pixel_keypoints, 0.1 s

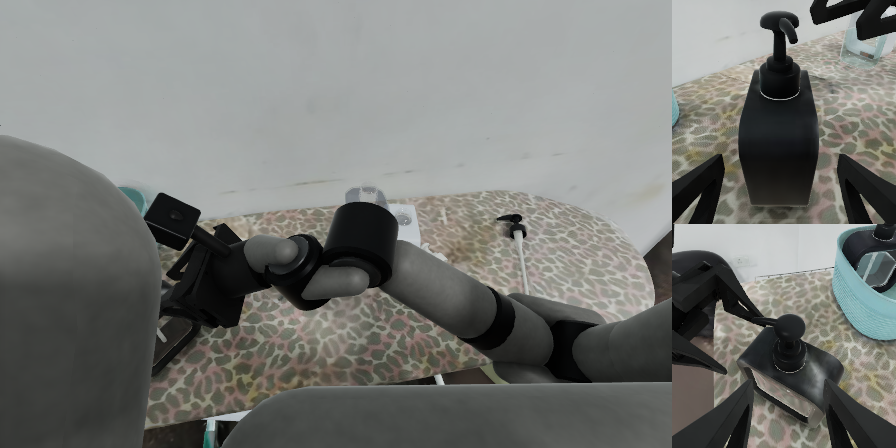R -199 80 396, -90 29 32, 2 -71 70, 45. L -288 162 404, 51 -44 74, 85 39 -35, 71. Base. Camera 509, 0 -70 -72

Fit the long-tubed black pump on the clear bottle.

R423550488328627486351554495 L133844482283737482237672488 B500500500
